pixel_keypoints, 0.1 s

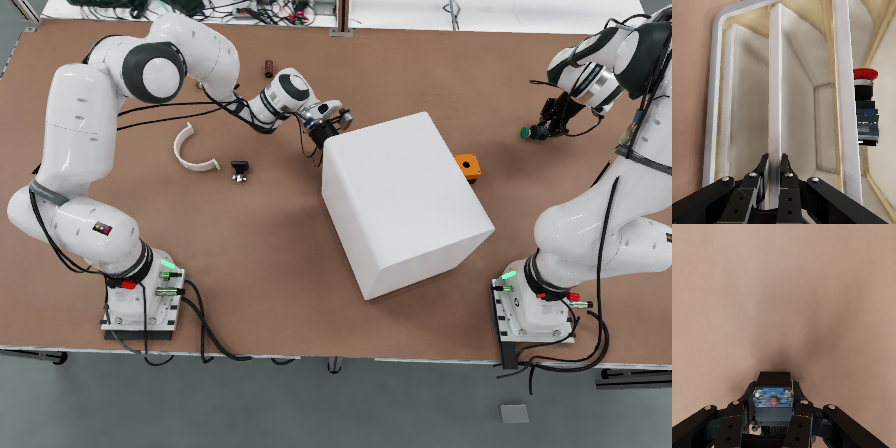R 682 -305 1291, -15 41 90, 7 91 -41, 39. L 48 -140 1128, 57 82 -1, 16 -12 -98, 15. Camera 1066, 1 -41 -91

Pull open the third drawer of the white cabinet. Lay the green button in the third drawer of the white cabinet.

R736314474709349470711356482 L490369508514418515513421502
